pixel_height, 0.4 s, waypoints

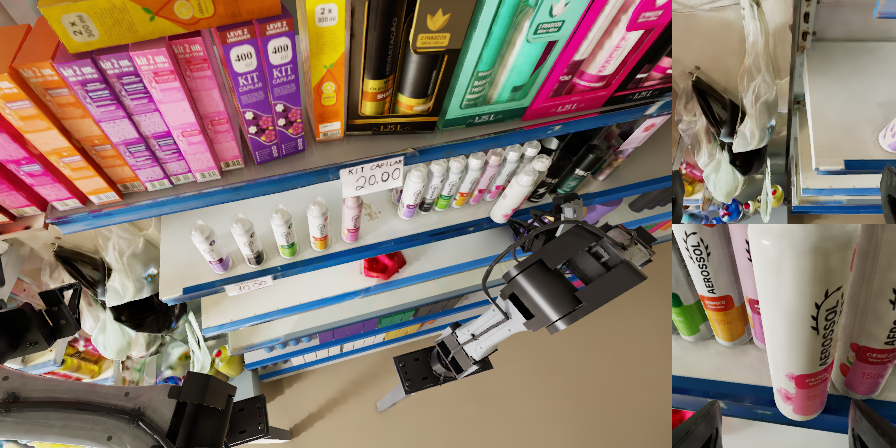R 431 631 425, -40 32 86, 91 4 41, 63. L -426 453 169, -21 56 80, 96 -1 26, 98. Camera 707, 0 84 54, 100 0 0

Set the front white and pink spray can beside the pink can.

R533214084508498500501 L035298253
